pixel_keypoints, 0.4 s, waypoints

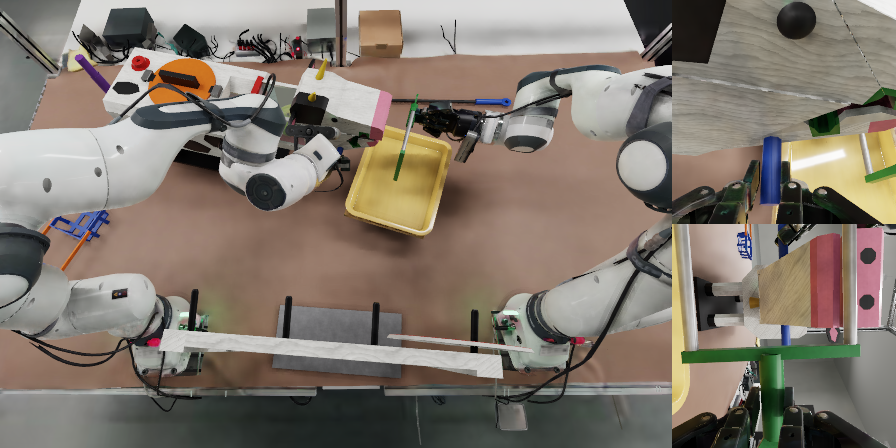R 224 -309 944, -97 -22 12, -3 -35 -94, 20. L 3 -170 884, 37 -31 87, 93 12 -35, 18. Camera 1040, -2 -35 -94

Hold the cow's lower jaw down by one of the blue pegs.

R621349500578341490579334510 L491426527508414533501411523
